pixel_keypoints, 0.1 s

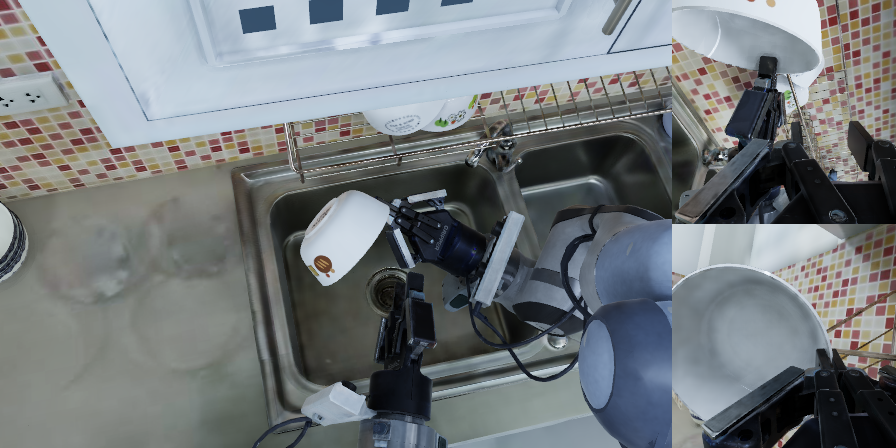R 61 -27 900, -86 -46 -23, 42 -88 20, 4. L 93 80 808, 12 -90 41, 26 -37 -89, 40. Camera 1113, 0 -39 -92

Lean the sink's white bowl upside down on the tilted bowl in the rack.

R612529498540481499546463498 L564732500580583503564602498
